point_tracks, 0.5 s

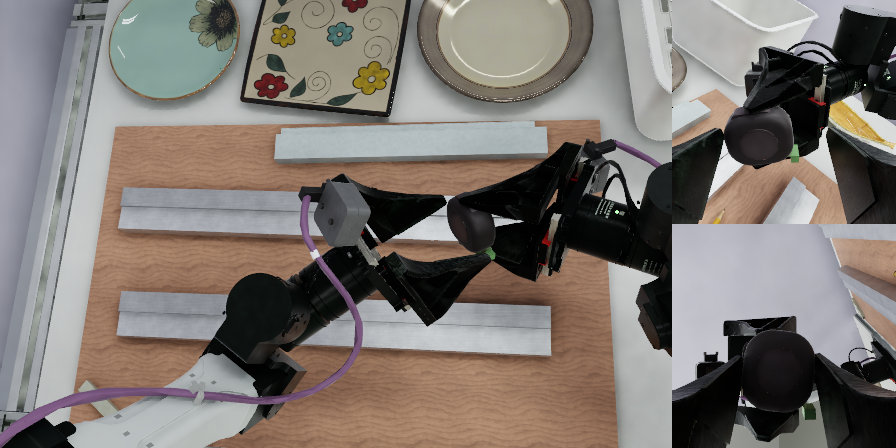R 143 -8 688, -85 -31 42, 10 68 72, 55. L 113 4 658, 81 -58 -8, 39 64 -66, 83. Camera 841, -15 -28 -95
0: (597.6, 255.7, 0.638)
1: (479.1, 189.6, 0.661)
2: (475.7, 240.8, 0.715)
10: (351.3, 298.4, 0.667)
11: (480.9, 264.1, 0.625)
12: (427.0, 195.2, 0.692)

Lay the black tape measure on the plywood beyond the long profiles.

0: (597.6, 255.7, 0.638)
1: (478.6, 196.0, 0.668)
2: (476.0, 235.2, 0.709)
10: (368.4, 287.6, 0.675)
11: (496.8, 248.1, 0.639)
12: (438.3, 185.9, 0.707)
